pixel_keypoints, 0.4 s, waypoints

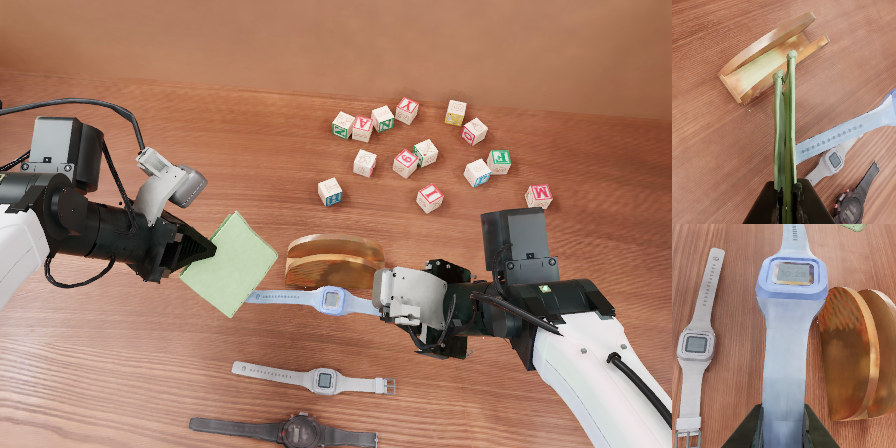R 67 104 698, -69 11 71, 12 -96 27, 16. L -157 32 690, 67 18 72, 66 30 -69, 5. Camera 805, 2 -50 -87

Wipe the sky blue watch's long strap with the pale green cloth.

R641627501555641503556616497 L223505472332541475324532470
